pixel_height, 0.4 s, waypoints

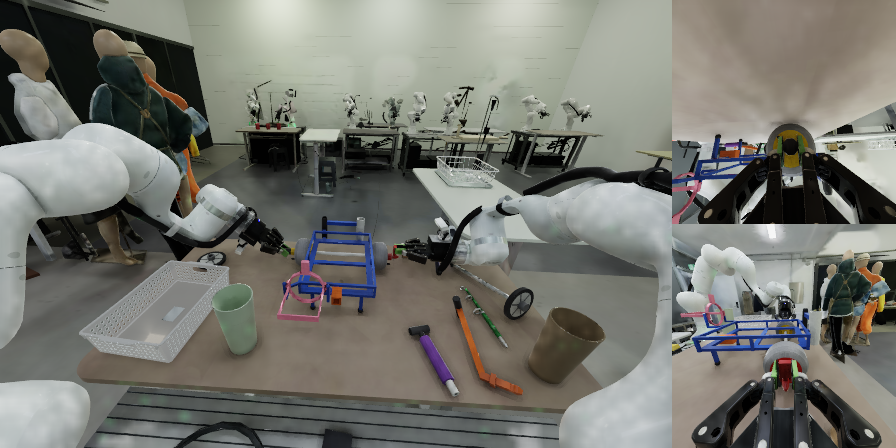R 226 488 732, -100 0 8, 8 1 100, 19. L -176 522 761, 76 65 -5, 6 1 100, 23. Camera 571, 1 47 88, 100 -1 0

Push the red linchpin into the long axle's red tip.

R397249083500500500524 L288252045500500500524
